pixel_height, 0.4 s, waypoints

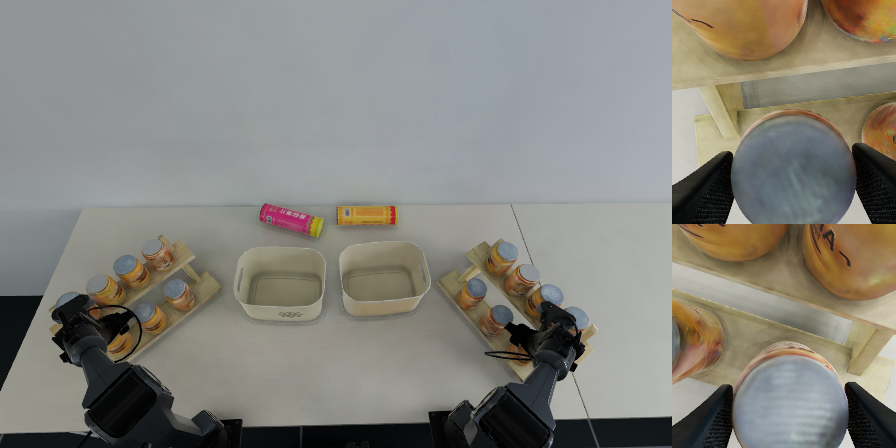R 507 942 278, 23 94 26, 78 -2 -62, 63. L -562 940 298, -26 93 26, 74 2 67, 63. Camera 1085, 1 82 57, 100 -1 0

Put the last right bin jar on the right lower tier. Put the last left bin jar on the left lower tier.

R529347125500501502459 L111339125499499497459
